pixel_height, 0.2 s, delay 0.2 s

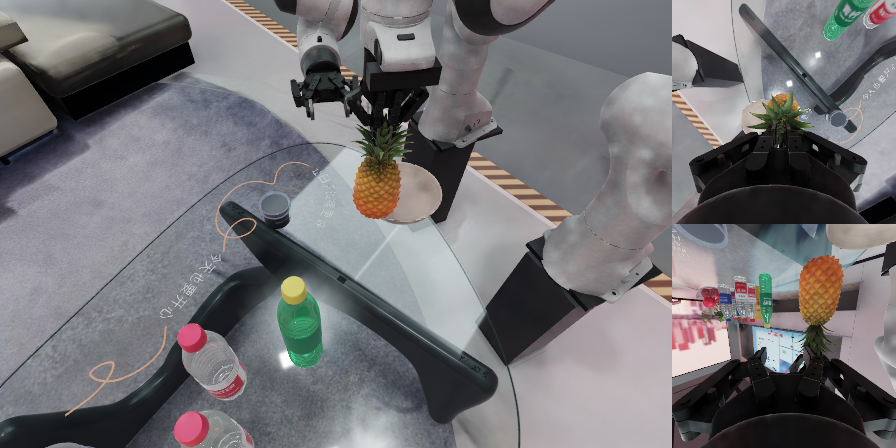R -12 418 595, 13 4 -99, 99 1 13, 58. L 79 396 502, 2 100 0, -99 2 -13, 11. Camera 666, 0 79 61, 100 0 0

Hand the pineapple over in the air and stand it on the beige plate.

R328110250496498499499 L409115262499498502489
